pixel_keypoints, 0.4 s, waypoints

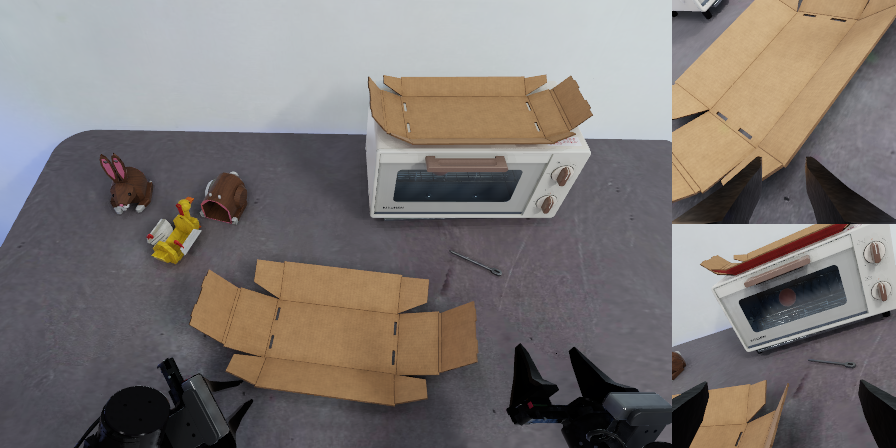R 265 164 584, -16 -70 70, 92 16 36, 88. L -133 235 642, 56 -15 81, 50 84 -19, 28. Camera 739, 1 -62 -79

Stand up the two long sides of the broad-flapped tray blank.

L371798527443781523442735512
